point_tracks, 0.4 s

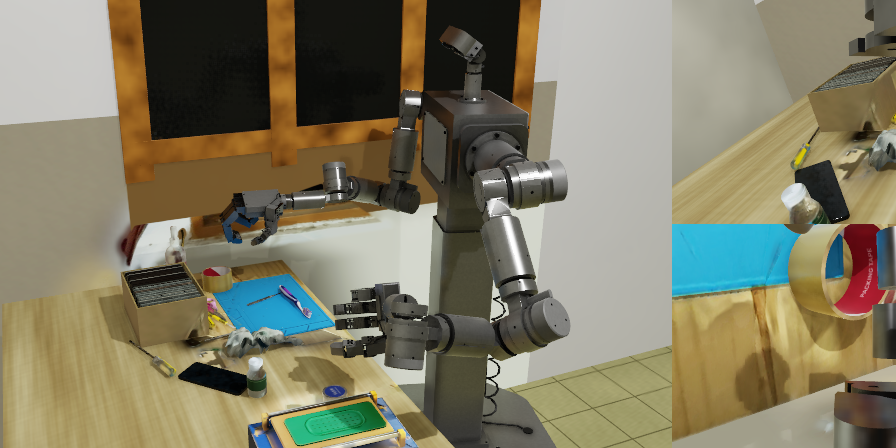R -252 47 2077, -19 95 23, 94 24 -22, 25, tips -60 -73 131, -64 -104 128, -40 -120 126, -6 -90 64. L 4 209 1512, -94 34 -1, -13 -34 93, 128, tips -62 47 147, -94 190 126, -73 217 120, -11 105 32. Camera 889, 0 -94 -34
0: (252.5, 199.4, 2.049)
1: (238.0, 239.0, 2.082)
2: (252.8, 243.0, 2.072)
3: (-0.060, -0.073, 0.131)
4: (-0.064, -0.104, 0.128)
5: (-0.040, -0.120, 0.126)
6: (-0.006, -0.090, 0.064)
10: (393.7, 306.9, 1.513)
11: (333.3, 310.8, 1.581)
12: (342.9, 345.1, 1.443)
13: (-0.062, 0.047, 0.147)
14: (-0.094, 0.190, 0.126)
15: (-0.073, 0.217, 0.120)
16: (-0.011, 0.105, 0.032)

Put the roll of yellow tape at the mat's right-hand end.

0: (245.1, 204.2, 2.036)
1: (230.3, 243.8, 2.069)
2: (246.0, 247.7, 2.062)
3: (-0.060, -0.074, 0.131)
10: (393.7, 307.0, 1.513)
11: (333.3, 310.8, 1.581)
12: (342.9, 345.1, 1.443)
